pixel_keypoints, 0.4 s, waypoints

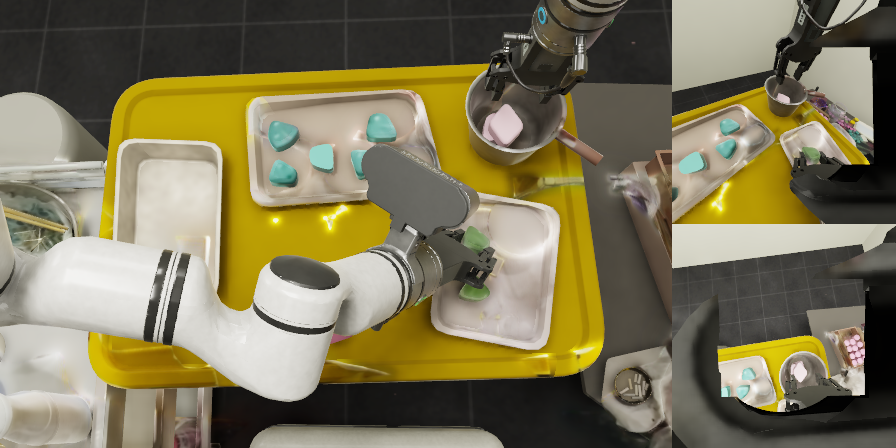R 200 -144 647, 5 17 98, 100 7 -6, 44. L 149 26 669, 55 -11 83, 75 51 -43, 31. Camera 700, -6 -27 -96

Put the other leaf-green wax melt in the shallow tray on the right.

R720221500657297500713303500 L604584530660540524648522500
